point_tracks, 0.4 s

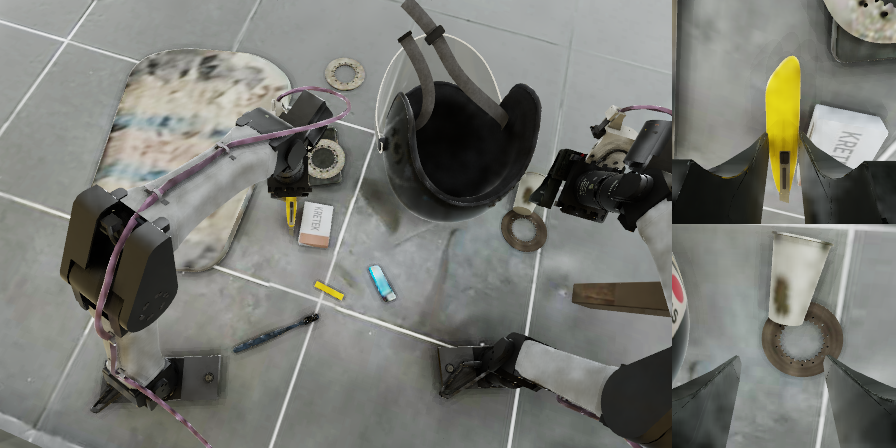R 408 -46 666, 3 -23 97, 96 27 4, 62. L -92 -61 723, -6 6 100, 100 -1 6, 21. Camera 728, 2 -30 -95
0: (594.6, 212.3, 0.549)
1: (530.6, 194.0, 0.664)
2: (571.0, 205.7, 0.668)
10: (286.6, 184.4, 0.603)
11: (301.1, 194.5, 0.724)
12: (281.1, 194.6, 0.721)

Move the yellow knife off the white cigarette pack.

0: (600.2, 191.0, 0.557)
1: (532.7, 179.8, 0.674)
2: (576.4, 197.7, 0.678)
10: (266.2, 174.3, 0.620)
11: (283.1, 185.0, 0.739)
12: (273.7, 183.9, 0.740)
